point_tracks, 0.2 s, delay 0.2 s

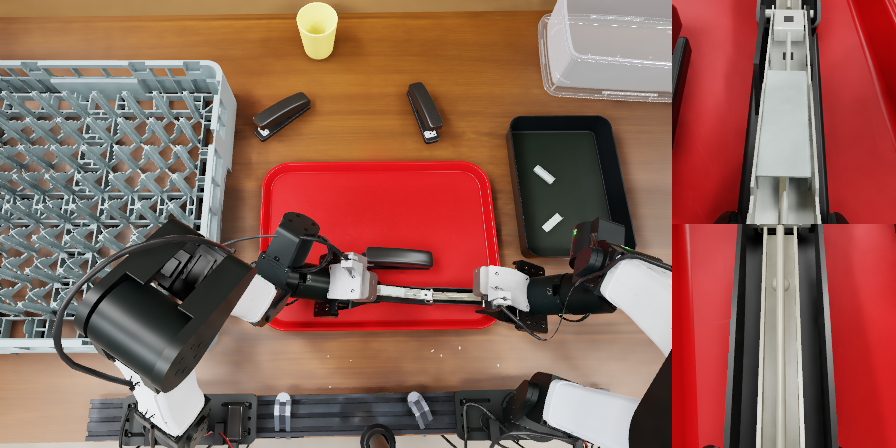R 242 126 752, -58 20 79, 10 -94 32, 34. L 60 113 771, 88 21 42, -8 95 -30, 29. Camera 785, 0 -31 -95
0: (554.2, 294.8, 0.658)
1: (484.0, 317.6, 0.743)
2: (483.9, 284.5, 0.761)
10: (306.6, 280.6, 0.720)
11: (370.8, 306.3, 0.764)
12: (372.3, 277.3, 0.779)

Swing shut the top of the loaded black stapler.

0: (554.9, 294.3, 0.656)
1: (484.4, 313.4, 0.744)
2: (484.3, 287.3, 0.757)
10: (305.9, 281.7, 0.720)
11: (370.4, 299.5, 0.768)
12: (371.2, 287.7, 0.774)
